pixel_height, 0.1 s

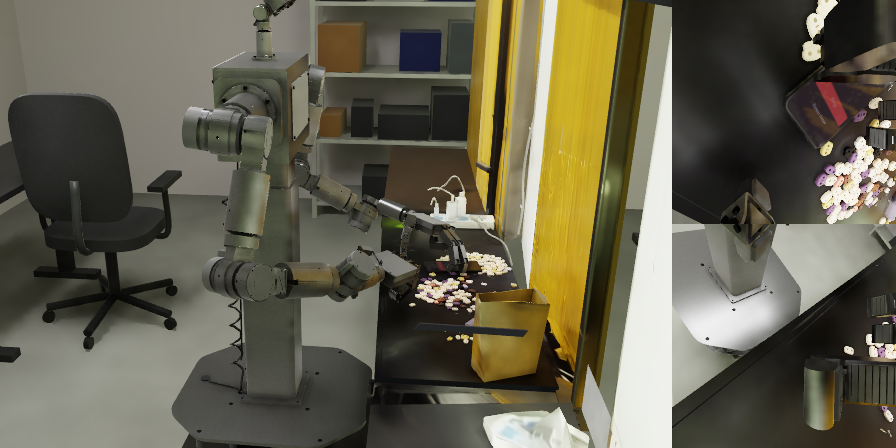R 109 792 1671, -32 88 36, -92 -19 -36, 123, tips -60 -29 152, -101 -166 147, -80 -192 142, -6 -90 64. L 265 830 1951, -33 87 -38, 93 23 -28, 124, tips -61 50 146, -92 188 127, -75 221 118, -11 105 32. Base. Camera 856, 0 34 94, 100 0 0

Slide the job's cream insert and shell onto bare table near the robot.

R379294055500500500501t500500500i500499500m500500500 L426262026500500500499t500500500i500500500m500500500r500500500 B500500500
